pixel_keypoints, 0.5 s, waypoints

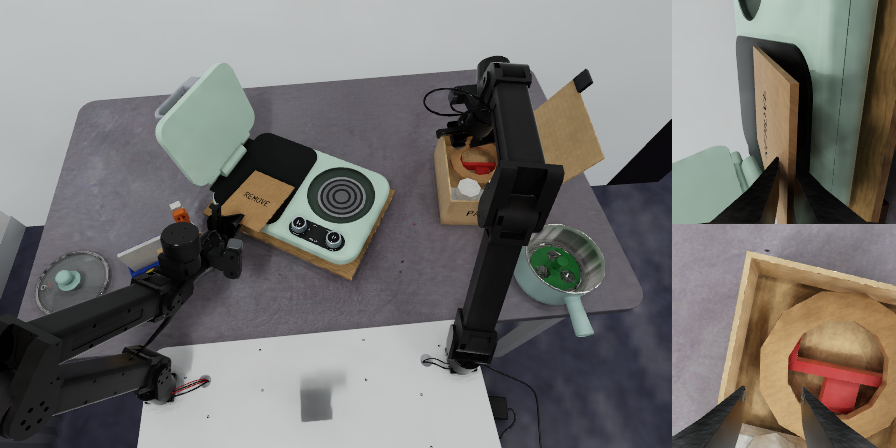R 301 -184 935, -1 27 96, 99 -13 5, 34. L -211 -11 868, 41 -55 73, -16 75 65, 7. Camera 865, -1 -50 -87

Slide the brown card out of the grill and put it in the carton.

R647343500616385499640381500 L357523433397482441397470446
